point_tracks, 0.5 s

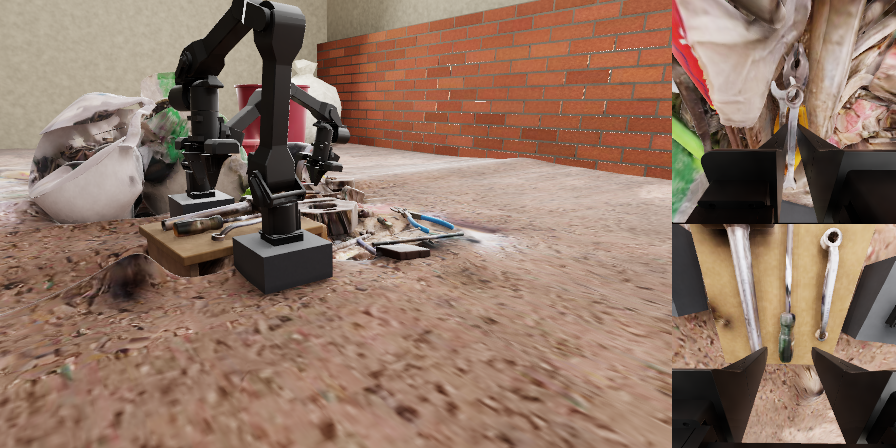R -279 -94 943, -3 98 20, 67 17 -72, 51. L -76 -146 1542, -20 95 25, 71 32 -63, 7. Camera 480, 0 -96 -27
0: (204.8, 123.1, 0.919)
1: (199.0, 178.8, 0.969)
2: (214.2, 182.0, 0.918)
10: (321.0, 148.7, 1.512)
11: (317.1, 183.5, 1.533)
12: (311.7, 181.5, 1.550)

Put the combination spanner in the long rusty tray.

0: (204.8, 123.1, 0.919)
1: (199.1, 178.7, 0.969)
2: (214.2, 182.0, 0.918)
10: (321.2, 151.7, 1.514)
11: (316.4, 186.2, 1.537)
12: (312.6, 184.7, 1.550)
